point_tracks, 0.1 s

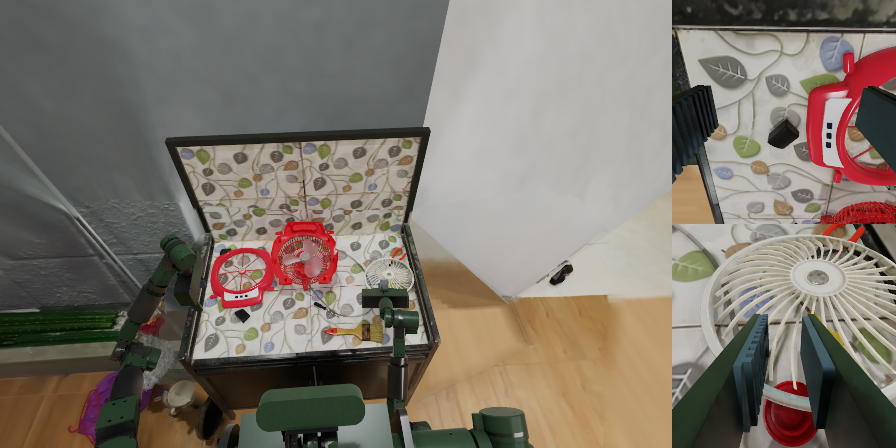R 173 233 1327, 8 -15 99, 100 -2 -8, 19. L -445 238 1182, 0 66 75, -8 -75 65, 80. Camera 1207, 0 -66 -75
0: (384.6, 298.8, 1.209)
1: (377.6, 287.1, 1.329)
2: (388.1, 287.1, 1.326)
10: (189.3, 276.6, 1.092)
11: (202.9, 283.5, 1.215)
12: (197.8, 310.3, 1.150)

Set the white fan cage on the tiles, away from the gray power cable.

0: (384.5, 299.4, 1.212)
1: (377.5, 287.7, 1.331)
2: (387.5, 287.8, 1.329)
10: (190.2, 277.3, 1.094)
11: (203.6, 284.2, 1.217)
12: (198.7, 310.8, 1.152)
